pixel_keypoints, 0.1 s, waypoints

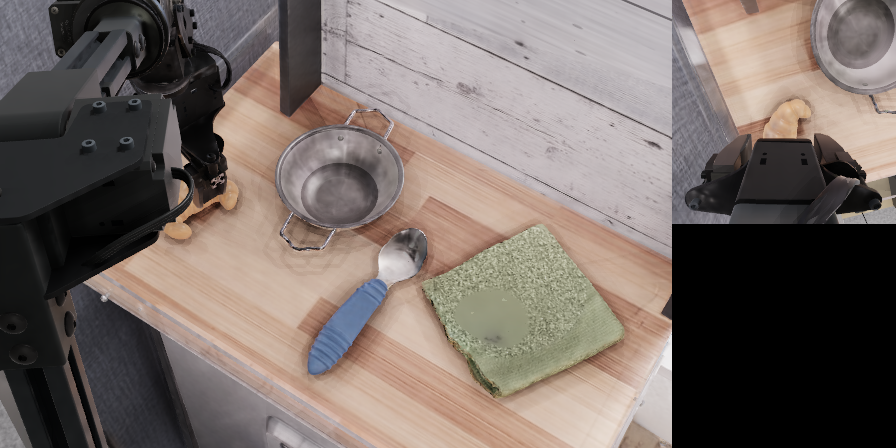R -111 -43 690, 1 56 83, 62 64 -44, 55. Camera 599, 0 -55 -83

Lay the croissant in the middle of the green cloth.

R323266523323384521382484519
